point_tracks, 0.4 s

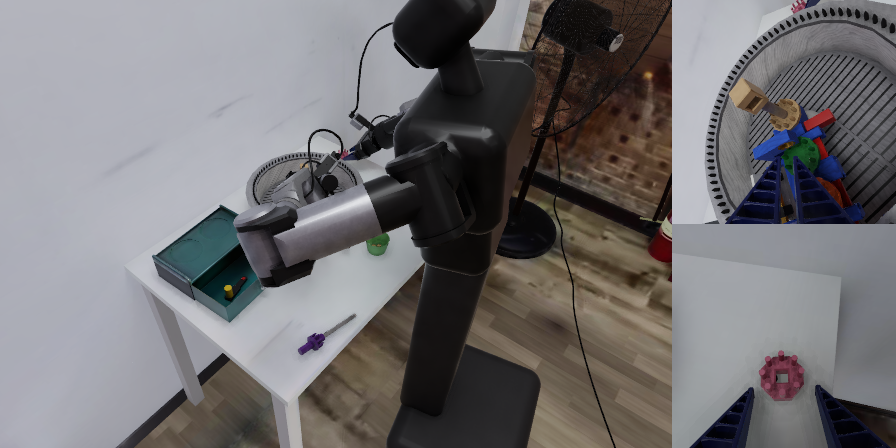R 41 -237 1718, -72 20 66, 42 -64 65, 52. L -83 -92 1376, -6 -15 99, 77 62 14, 13. Camera 1044, 1 -72 -70
0: (375.7, 143.0, 1.638)
1: (343.9, 159.7, 1.695)
2: (352.5, 148.1, 1.741)
10: (305.3, 194.0, 1.257)
11: (310.2, 193.8, 1.378)
12: (300.8, 186.2, 1.373)

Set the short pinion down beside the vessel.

0: (372.9, 144.2, 1.645)
1: (341.3, 160.9, 1.701)
2: (349.9, 149.3, 1.748)
10: (305.4, 194.1, 1.257)
11: (310.1, 193.8, 1.378)
12: (301.0, 186.4, 1.374)
